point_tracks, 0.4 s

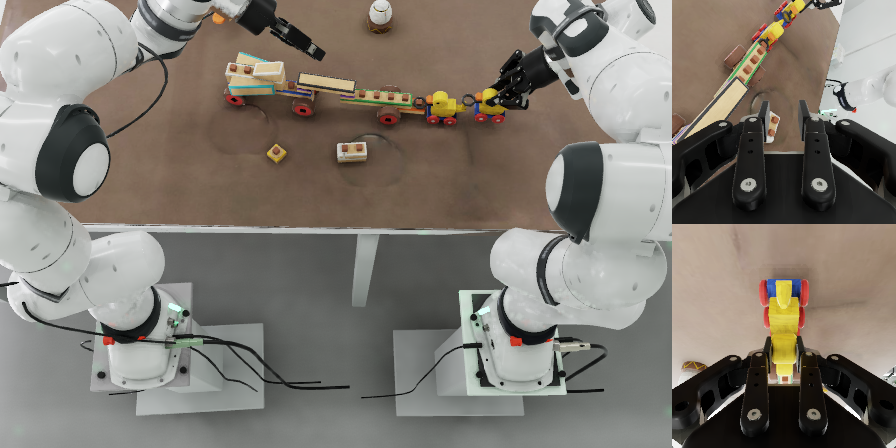R 337 -275 1244, -51 25 82, -11 93 -35, 27. L -40 -336 1137, 79 43 45, 29 38 -88, 30. Camera 1153, 0 -36 -93
0: (537.1, 69.9, 1.145)
1: (492.6, 86.8, 1.252)
2: (492.3, 105.3, 1.235)
10: (264.4, 17.4, 1.083)
11: (319.2, 54.7, 1.115)
12: (312.5, 51.6, 1.159)

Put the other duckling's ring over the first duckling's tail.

0: (534.0, 69.8, 1.145)
1: (489.7, 91.9, 1.247)
2: (489.6, 100.0, 1.240)
10: (264.5, 17.5, 1.083)
11: (319.2, 54.8, 1.115)
12: (312.6, 51.7, 1.159)
